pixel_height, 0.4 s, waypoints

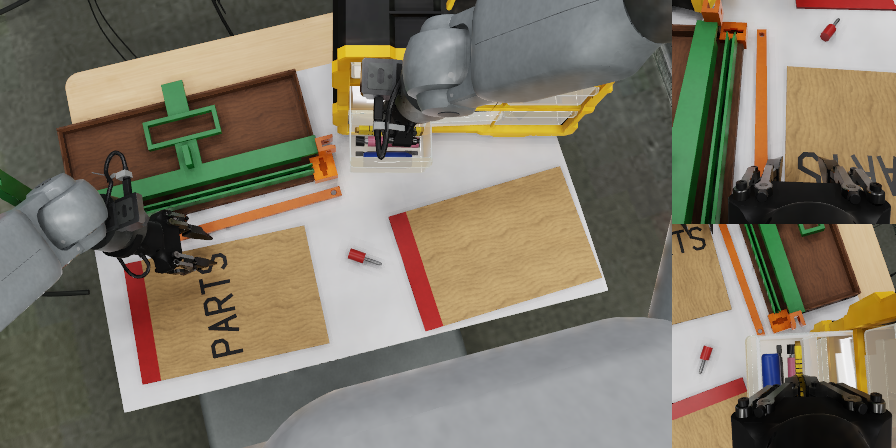R 70 1004 355, -15 98 11, 2 -11 99, 7. L -201 1160 207, 51 86 2, 21 -10 -97, 42. Camera 1197, 0 98 21, 100 0 0

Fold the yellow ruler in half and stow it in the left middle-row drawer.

R384131179500500500493 L209251037500500500498
